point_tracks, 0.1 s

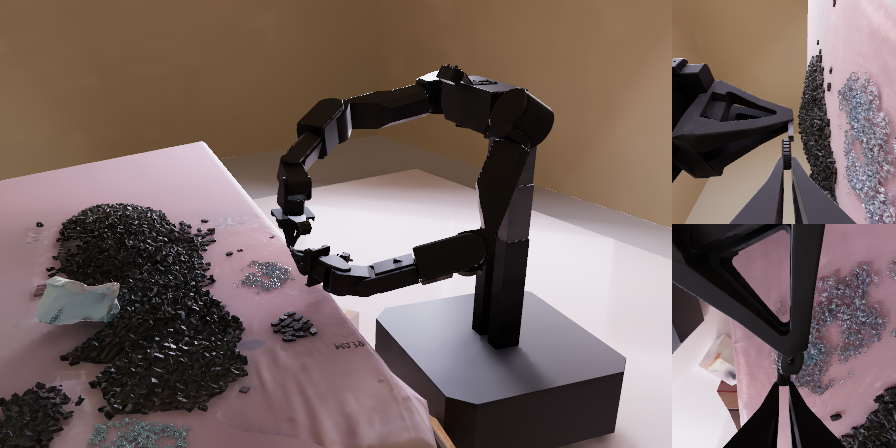R -121 51 1889, -10 90 42, -92 8 -39, 7. L -105 77 1849, -70 -35 62, -11 92 39, 6. Camera 791, 0 -94 -34
0: (294.0, 202.1, 1.838)
1: (295.2, 242.9, 1.895)
2: (285.6, 243.8, 1.884)
10: (327.7, 271.5, 1.774)
11: (295.3, 258.0, 1.854)
12: (296.2, 249.0, 1.844)

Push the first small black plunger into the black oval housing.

0: (294.0, 201.6, 1.837)
1: (293.7, 242.5, 1.892)
2: (286.6, 243.2, 1.884)
10: (327.3, 270.7, 1.777)
11: (295.1, 256.0, 1.855)
12: (295.8, 249.1, 1.847)
